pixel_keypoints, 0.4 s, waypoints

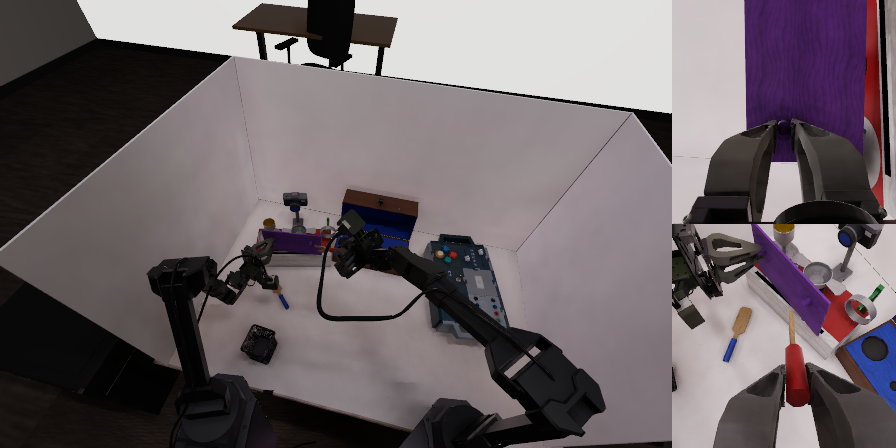R 8 75 806, -57 4 82, 67 -57 48, 13. L -217 61 978, 47 -68 56, -2 62 78, 12. Camera 987, 3 -63 -78

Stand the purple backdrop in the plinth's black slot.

R531544500501544504505537496 L416573498436532497435527507
